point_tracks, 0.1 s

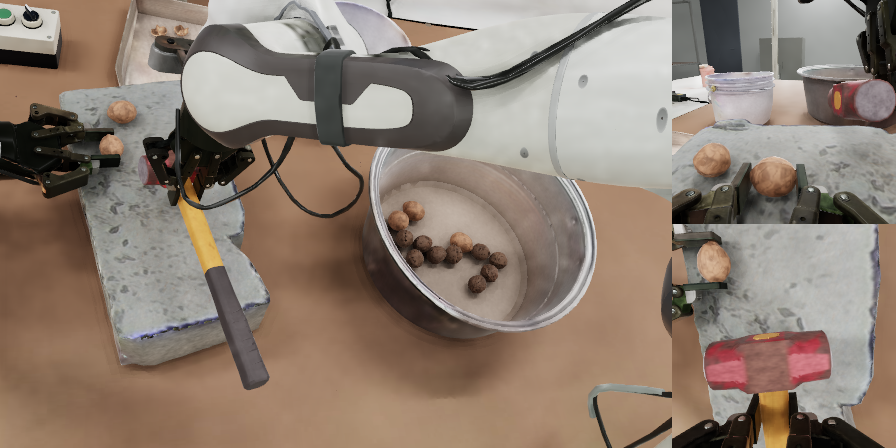R -192 -38 791, -41 61 68, 84 -5 54, 25. L -314 -105 856, 86 -9 51, 34 85 -41, 40. Camera 847, 25 -50 -83
0: (210.7, 126.4, 0.709)
1: (168.0, 194.3, 0.778)
2: (202.5, 193.4, 0.803)
10: (10.3, 150.8, 0.795)
11: (112.2, 165.5, 0.843)
12: (104.0, 130.7, 0.868)

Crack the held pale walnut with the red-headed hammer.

0: (204.7, 129.1, 0.708)
1: (189.4, 191.4, 0.800)
2: (204.7, 189.3, 0.808)
10: (12.3, 151.7, 0.801)
11: (110.2, 155.0, 0.860)
12: (107.4, 143.5, 0.868)
